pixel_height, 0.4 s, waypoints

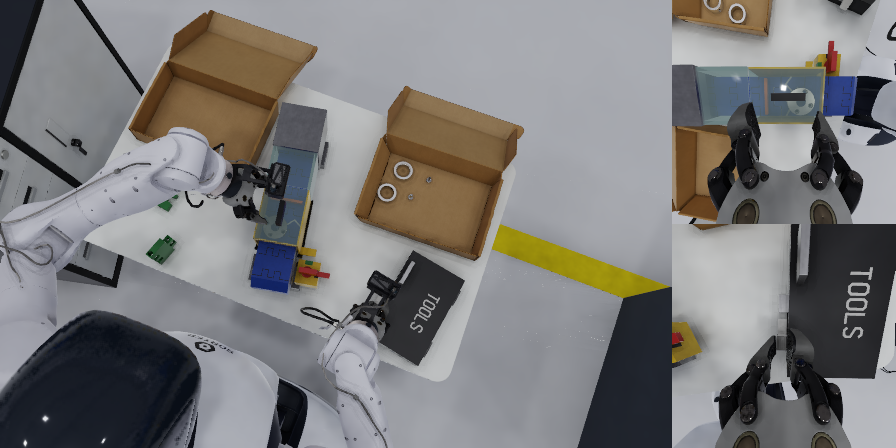R 98 1253 131, 30 82 49, 86 0 -52, 14. L -140 1121 339, 56 82 -10, -18 0 -98, 75. Camera 1321, 1 97 25, 100 -1 0

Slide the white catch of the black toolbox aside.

R376308077493501491536 L279212169500500499494
